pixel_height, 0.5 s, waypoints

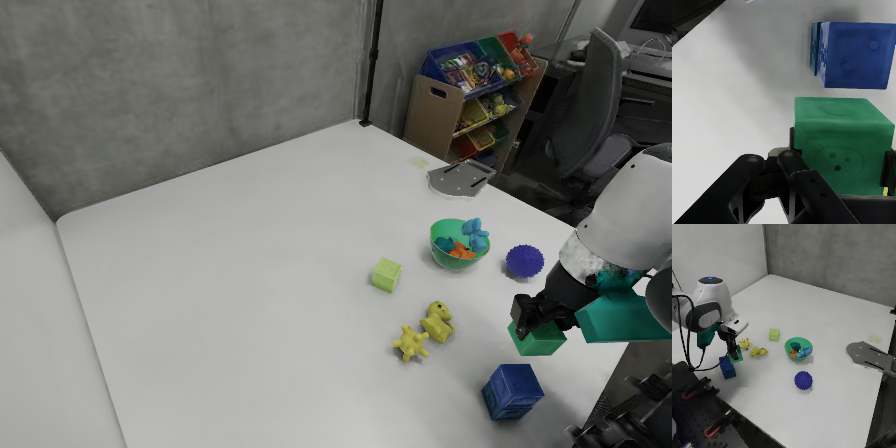R 357 493 291, -2 100 0, -100 -2 -4, 49. Camera 655, 2 67 75, 100 -4 0

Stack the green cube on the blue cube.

R537356162499500498460
